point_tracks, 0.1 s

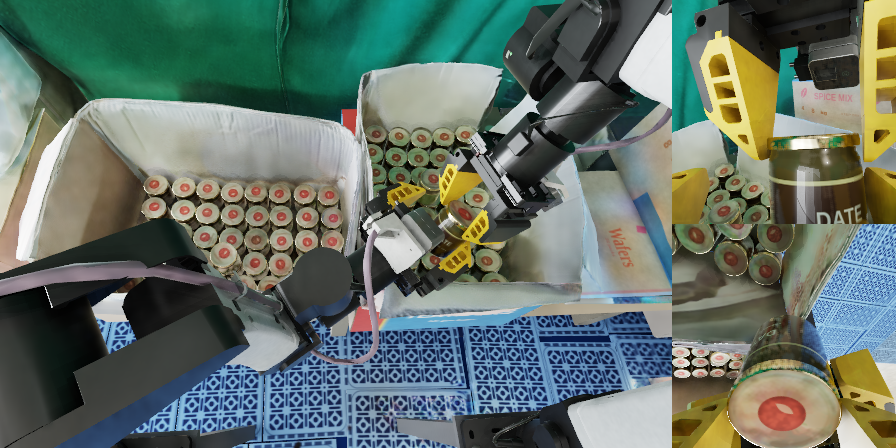R 153 -12 443, -41 59 70, 30 81 -50, 48. L 130 -4 461, 82 -55 18, 57 77 -28, 80. Camera 888, 3 -46 -89
0: (541.2, 140.8, 0.359)
1: (449.0, 192.8, 0.460)
2: (475.6, 237.6, 0.426)
10: (361.9, 275.1, 0.440)
11: (464.9, 252.2, 0.447)
12: (413.3, 191.6, 0.475)

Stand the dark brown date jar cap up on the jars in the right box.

0: (561.3, 126.2, 0.363)
1: (464.7, 179.5, 0.463)
2: (490.8, 219.7, 0.436)
10: (360.9, 280.2, 0.452)
11: (460.1, 261.3, 0.465)
12: (411.8, 202.3, 0.495)
